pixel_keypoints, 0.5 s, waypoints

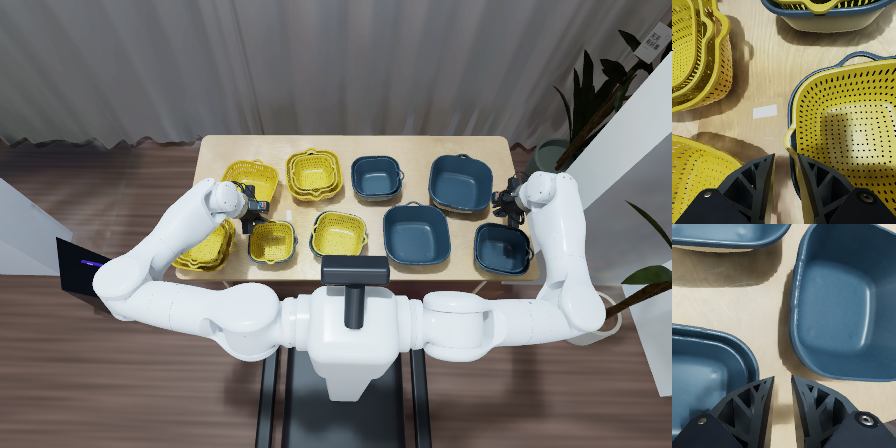R 505 -45 1256, -19 17 97, 10 -97 20, 12. L -230 -24 1280, 35 17 92, -2 98 -18, 16. Camera 1240, 0 -46 -89

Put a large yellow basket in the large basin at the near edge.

R684465500660484501660473499 L390465514412487513412466514
